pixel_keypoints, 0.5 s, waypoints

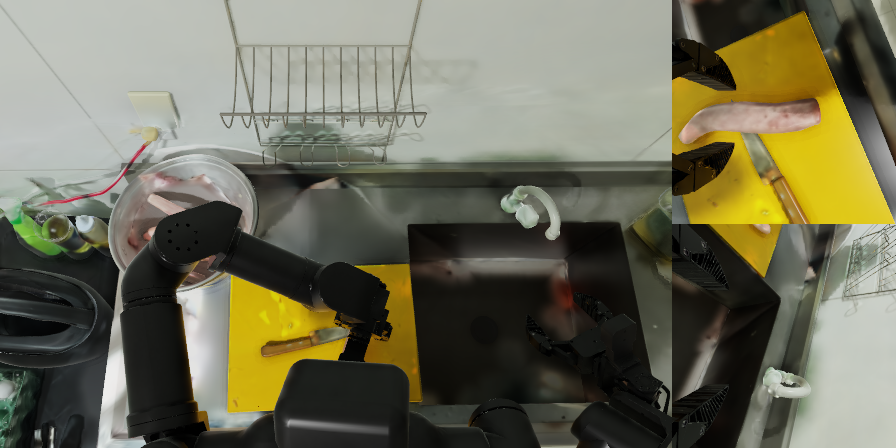R 433 163 1084, -34 -53 77, 92 -38 14, 105. L 56 226 1152, -1 32 95, -95 -31 9, 65. Camera 1239, 2 -34 -94

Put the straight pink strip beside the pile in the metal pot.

L526651545513658539532668542
